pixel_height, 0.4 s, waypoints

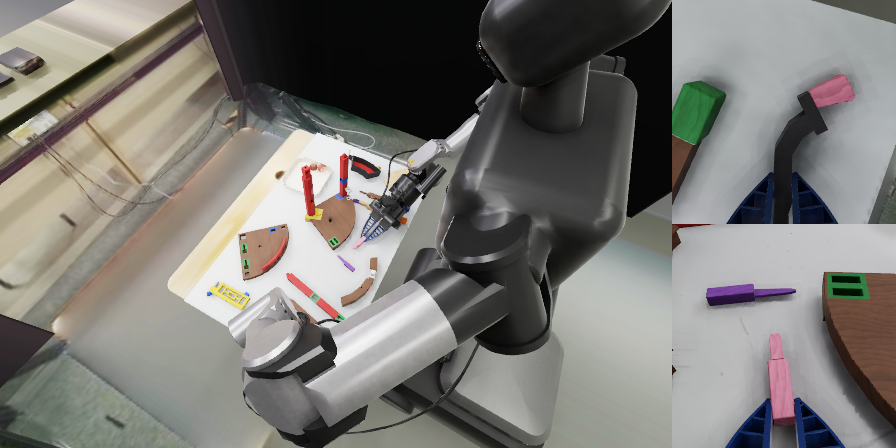R 96 900 488, -64 52 -56, -65 1 76, 13. L -88 895 148, 22 97 -5, -21 -1 -98, 10. Camera 910, 0 86 51, 100 0 0

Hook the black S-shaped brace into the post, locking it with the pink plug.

R366231045500500500487 L300348051507493499490
